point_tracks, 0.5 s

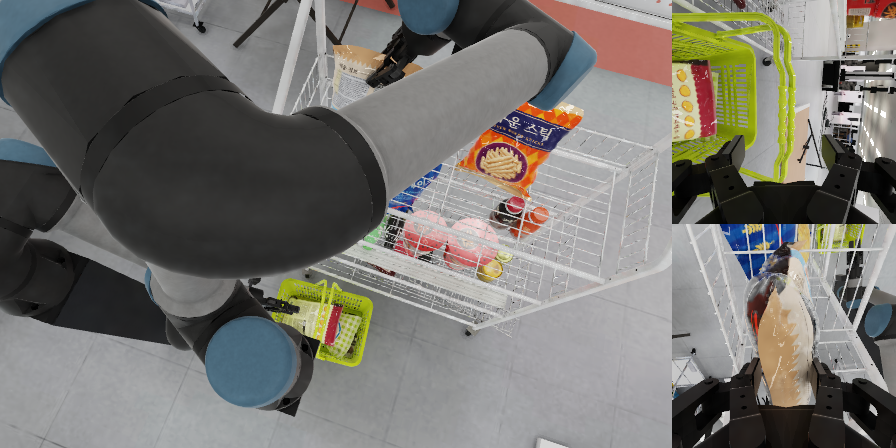R 78 -277 755, -49 19 85, -34 86 -38, 42. L -138 275 1345, 91 30 27, 35 -25 -90, 68. Camera 1710, 0 -33 -94
0: (424.6, 30.3, 0.653)
1: (384.7, 56.6, 0.767)
2: (374.3, 81.6, 0.743)
10: (256.4, 300.8, 1.312)
11: (296.4, 309.4, 1.305)
12: (289.3, 311.2, 1.384)

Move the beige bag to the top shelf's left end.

0: (405.1, 33.8, 0.676)
1: (365.9, 66.3, 0.783)
2: (362.1, 75.2, 0.774)
10: (256.4, 300.9, 1.312)
11: (296.4, 309.5, 1.305)
12: (289.3, 311.3, 1.384)
